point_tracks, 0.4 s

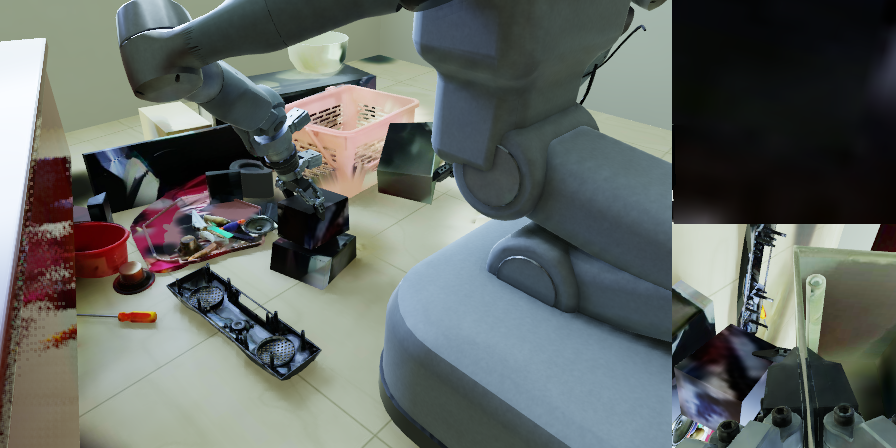R 207 -94 1166, -81 52 -27, -6 -53 -84, 3. L -62 -27 1226, 29 65 70, 70 36 -62, 95. Camera 780, 0 -85 -53
0: (469.8, 155.1, 1.198)
1: (429.1, 184.6, 1.176)
2: (430.0, 178.3, 1.156)
10: (291.5, 175.6, 1.142)
11: (326.4, 221.3, 1.191)
12: (293.2, 204.3, 1.261)

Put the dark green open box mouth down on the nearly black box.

0: (469.5, 154.8, 1.199)
1: (428.8, 183.7, 1.175)
2: (429.7, 178.3, 1.158)
10: (292.0, 178.1, 1.148)
11: (320.0, 220.2, 1.211)
12: (298.8, 208.9, 1.256)
